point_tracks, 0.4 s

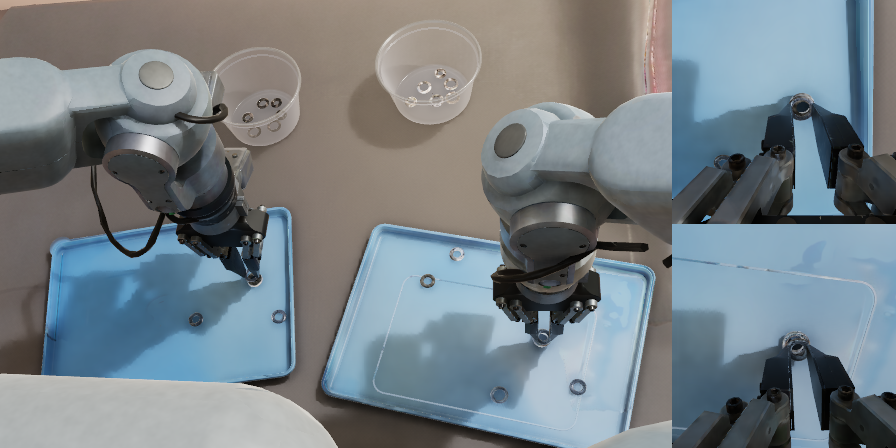R 204 108 881, 18 50 85, 98 1 -21, 12. L -94 51 976, 18 49 85, 98 0 -20, 13. Camera 860, -18 -50 -85
0: (545.8, 279.0, 0.779)
1: (526.9, 332.8, 0.884)
2: (560.3, 333.9, 0.877)
10: (217.5, 216.1, 0.874)
11: (264.4, 271.1, 0.973)
12: (235.2, 271.0, 0.979)

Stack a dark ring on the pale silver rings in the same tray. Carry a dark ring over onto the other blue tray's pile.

0: (544.5, 278.5, 0.780)
1: (527.5, 332.3, 0.885)
2: (556.8, 333.2, 0.879)
10: (219.5, 218.4, 0.874)
11: (264.7, 273.5, 0.973)
12: (238.3, 273.2, 0.979)
